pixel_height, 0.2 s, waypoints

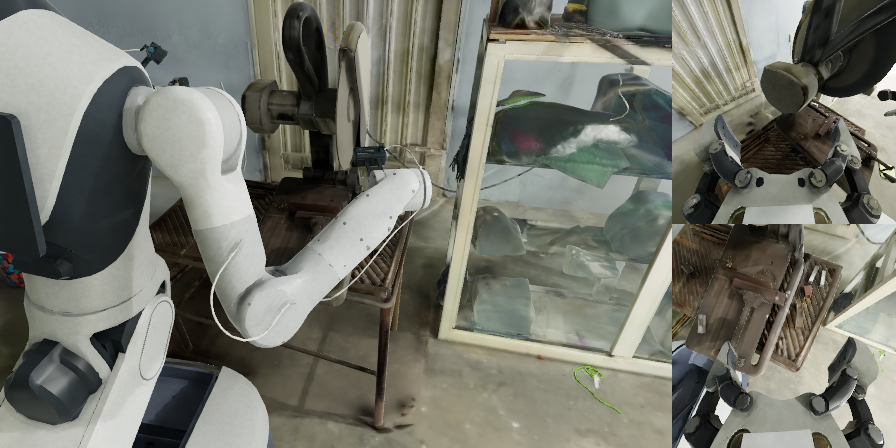R 78 537 894, -13 59 79, 99 1 16, 126. L -344 342 1129, 85 6 53, 53 -3 -85, 126. Camera 749, 0 55 84, 100 1 0

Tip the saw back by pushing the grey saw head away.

L209058517521544489500
